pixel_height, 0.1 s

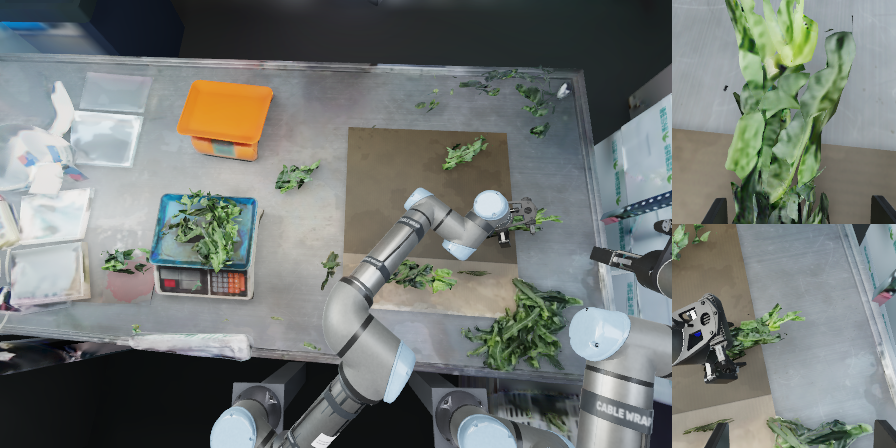R 556 751 116, 10 93 36, 96 0 -26, 87. L 487 1105 269, 47 88 3, 6 0 -100, 87. Camera 1137, -5 97 25, 100 5 0

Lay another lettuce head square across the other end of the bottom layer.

R615256386500500500501 L504227033500500500501
